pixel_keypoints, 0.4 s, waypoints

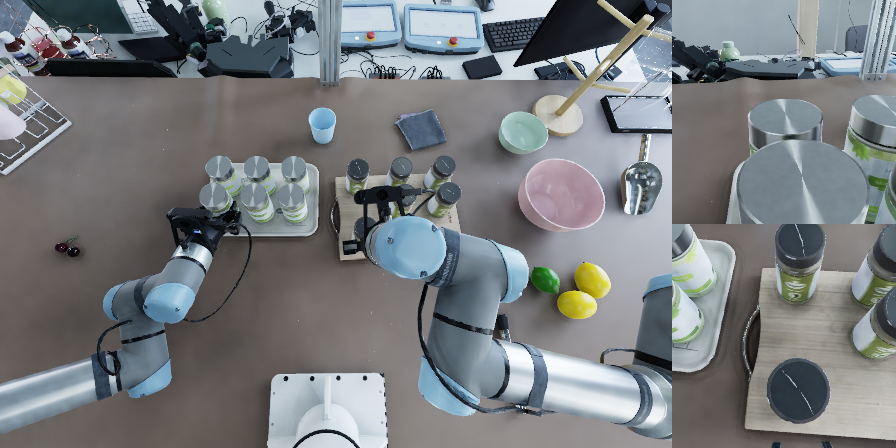R 76 42 685, -5 4 100, 99 -10 5, 30. L -295 -52 809, 5 -66 75, 100 7 -1, 66. Camera 814, 1 -34 -94

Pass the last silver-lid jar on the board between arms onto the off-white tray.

R545530499524530500545527499 L371516513397470512379468511
